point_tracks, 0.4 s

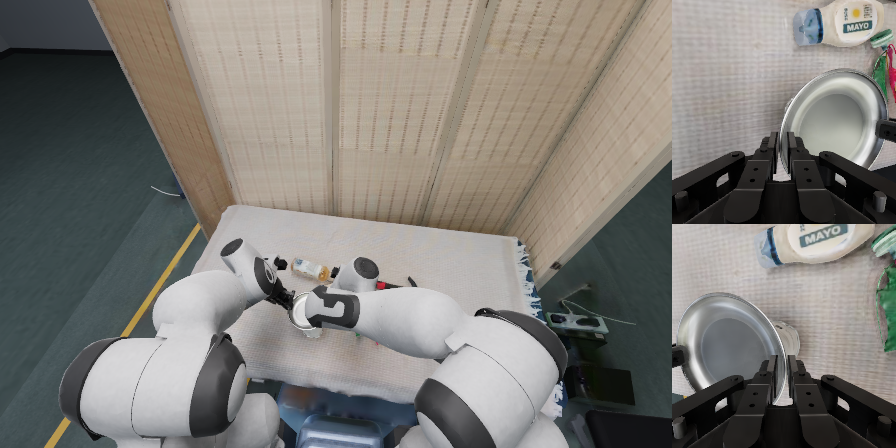R -28 293 1002, -32 56 76, 93 35 13, 9. L -165 274 1019, 34 65 68, 92 -9 -38, 8. Camera 1091, -1 -64 -76
0: (339.3, 298.4, 0.910)
1: (323.5, 310.4, 1.000)
2: (331.7, 313.1, 1.004)
10: (270.0, 286.8, 0.938)
11: (291.0, 304.8, 1.014)
12: (283.8, 304.8, 1.024)

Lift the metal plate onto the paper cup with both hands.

0: (343.3, 304.1, 0.908)
1: (328.3, 315.9, 0.998)
2: (333.9, 317.8, 1.001)
10: (273.6, 292.6, 0.937)
11: (293.4, 310.2, 1.014)
12: (288.3, 310.1, 1.022)
